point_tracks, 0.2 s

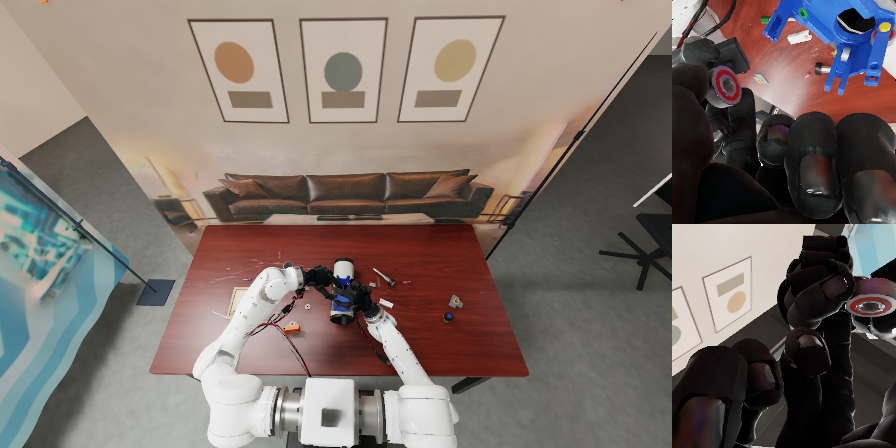R -2 267 1054, -95 0 32, 11 94 32, 35, tips -56 -132 168, -29 -172 163, -30 -151 102, -14 -149 95, -3 -130 70. L -2 269 1057, 60 80 11, 58 -53 62, 23, tips -24 139 200, -9 161 188, -1 133 118, 2 131 100, 14 126 83. Camera 1282, -2 -63 -77
0: (366.6, 297.4, 1.015)
1: (334.7, 288.4, 1.045)
2: (336.3, 300.8, 1.063)
3: (-0.056, -0.132, 0.168)
4: (-0.029, -0.172, 0.163)
5: (-0.030, -0.151, 0.102)
6: (-0.014, -0.149, 0.095)
7: (-0.003, -0.130, 0.070)
10: (316.4, 270.4, 1.043)
11: (338.8, 291.1, 1.070)
12: (332.1, 298.9, 1.044)
13: (-0.024, 0.139, 0.200)
14: (-0.009, 0.161, 0.188)
15: (-0.001, 0.133, 0.118)
16: (0.002, 0.131, 0.100)
17: (0.014, 0.126, 0.083)

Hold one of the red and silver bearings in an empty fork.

0: (366.6, 297.4, 1.015)
1: (334.6, 287.9, 1.045)
2: (336.4, 301.3, 1.064)
10: (316.5, 270.3, 1.043)
11: (338.2, 291.8, 1.068)
12: (332.8, 298.1, 1.046)
